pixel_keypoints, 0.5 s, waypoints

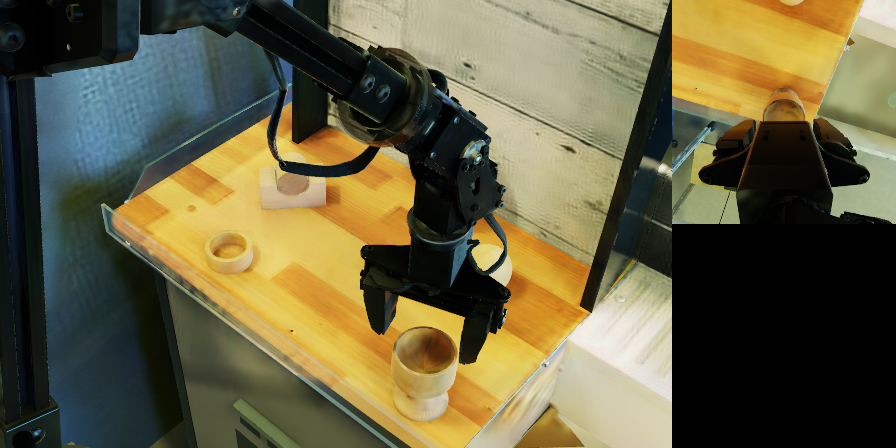R 63 70 604, 1 73 69, 91 28 -31, 56. Camera 547, 0 -73 -68

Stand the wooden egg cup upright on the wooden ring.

R601532550540680543639735545
